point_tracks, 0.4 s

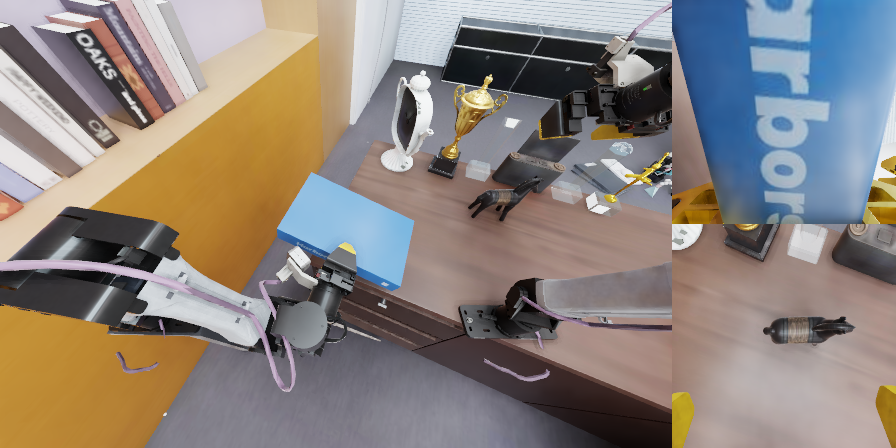R 448 -171 412, 2 10 100, 100 2 -2, 94. L 16 58 452, 35 -76 54, 24 -49 -84, 35. Camera 545, 1 -57 -82
0: (667.9, 88.1, 0.292)
1: (542.0, 133.3, 0.413)
2: (603.7, 133.8, 0.411)
10: (321.3, 308.4, 0.387)
11: (347.5, 246.9, 0.429)
12: (340.3, 256.9, 0.475)

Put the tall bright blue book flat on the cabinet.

0: (668.0, 88.1, 0.292)
1: (542.0, 133.3, 0.413)
2: (603.7, 133.7, 0.411)
10: (344.4, 332.7, 0.406)
11: (365.8, 274.3, 0.461)
12: (364.3, 277.6, 0.477)
